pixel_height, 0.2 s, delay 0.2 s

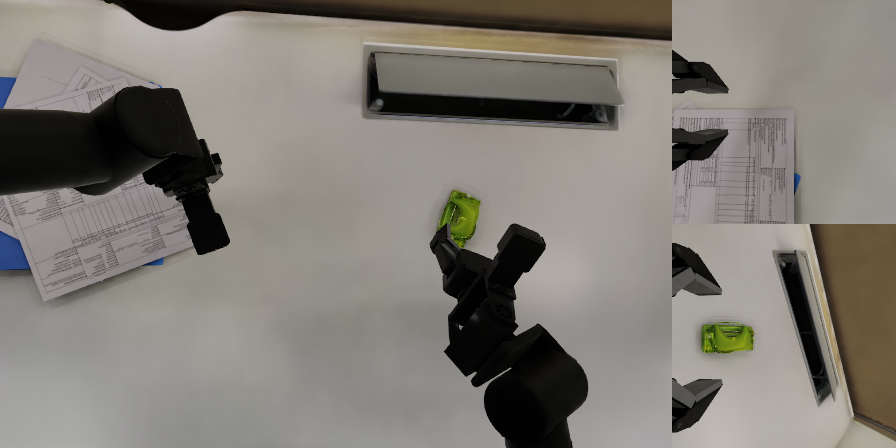R 318 819 52, 24 74 62, 93 0 -37, 90. L -118 868 148, 0 100 0, -93 0 -37, 43. Camera 950, 12 99 9, 99 -12 0

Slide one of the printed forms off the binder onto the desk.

R472240131500500500499 L199186028500500500499
